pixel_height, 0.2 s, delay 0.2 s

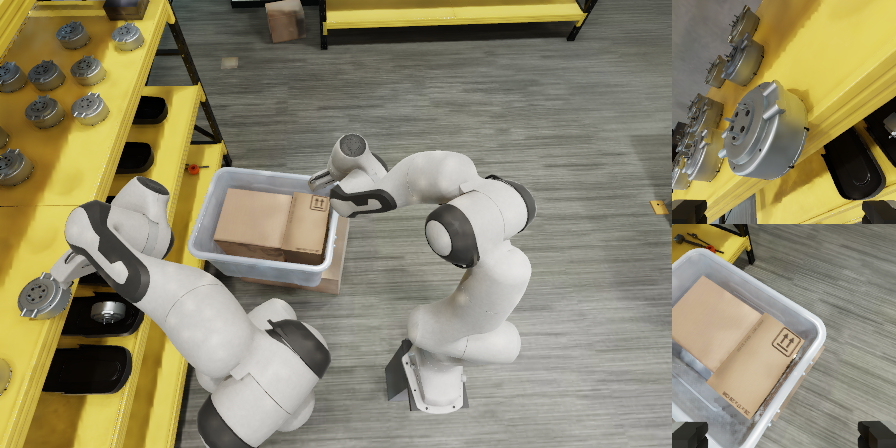R -6 1020 734, -16 94 30, 88 0 47, 76. L -570 804 315, -67 56 -48, 18 76 63, 78. Camera 1261, -1 87 49, 100 1 0

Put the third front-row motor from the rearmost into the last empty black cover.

R336179241500500500502 L084283447461518520500
